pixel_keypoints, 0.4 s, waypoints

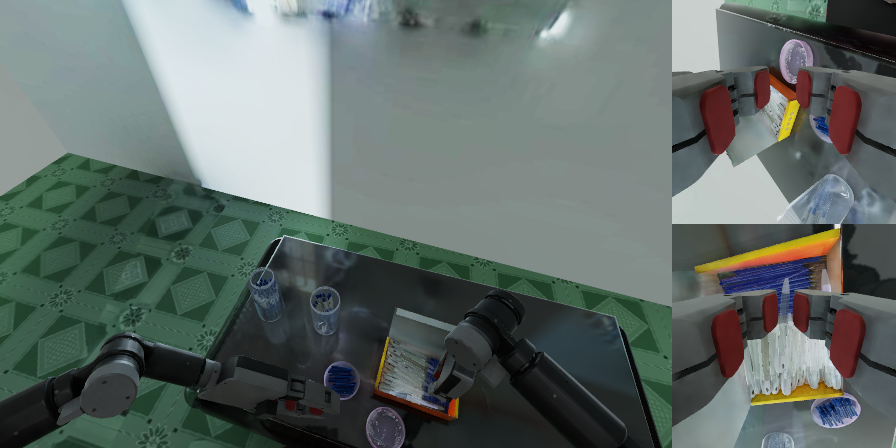R 258 408 814, -2 66 75, -52 63 -58, 23. L -14 391 684, 77 46 45, -64 49 59, 33. Base. Camera 927, 1 -67 -74

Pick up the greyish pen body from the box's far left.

R614718502604727504598754499 L447754500487775497501769503 B500500500
